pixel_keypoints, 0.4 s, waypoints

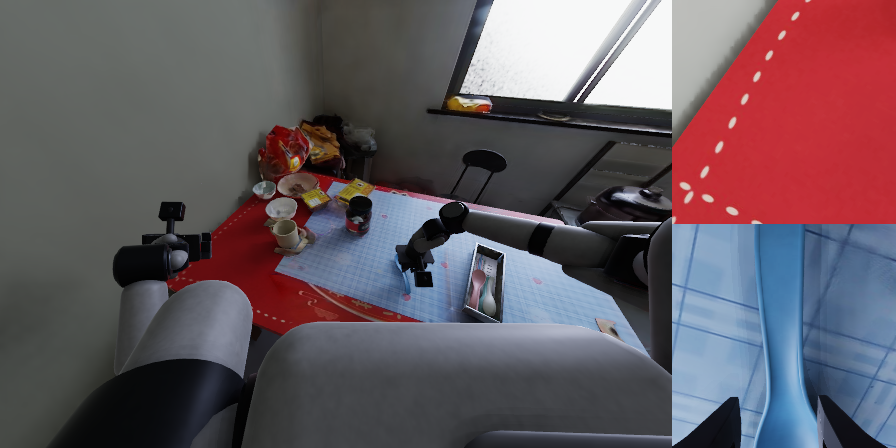R 239 152 670, 1 70 71, -100 0 1, 26. L -406 54 551, -32 -5 95, 95 -1 32, 89. Base. Camera 627, 0 -71 -71

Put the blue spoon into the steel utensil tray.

R578545530577577526560576525 L333541500376528500330530500 B500500500
